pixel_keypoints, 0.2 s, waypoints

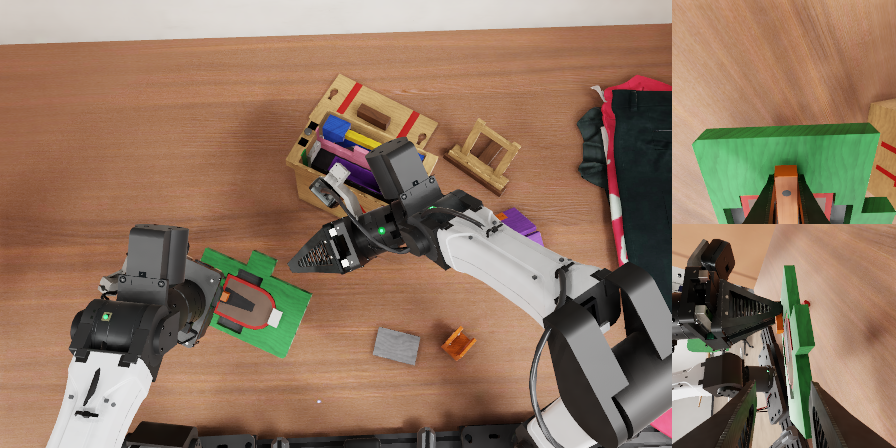R -47 51 765, -90 36 26, 25 -7 97, 32. L -178 92 787, 12 -5 99, 39 -92 -9, 12. Camera 896, 0 -36 -93

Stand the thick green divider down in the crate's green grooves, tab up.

R547503489460554492470545487 L337639474383595475377615476
